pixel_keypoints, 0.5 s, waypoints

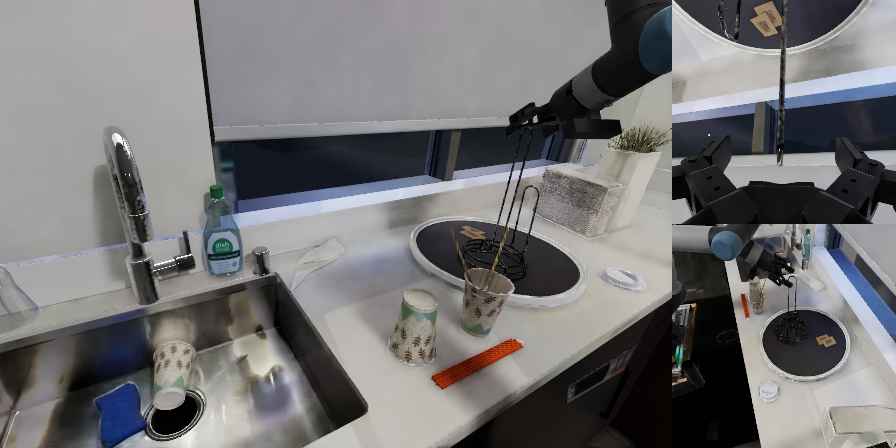R 423 -202 717, -13 19 97, -99 3 -14, 85. Camera 457, 3 -91 -41

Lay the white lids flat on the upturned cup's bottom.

R824216237776294288721290281
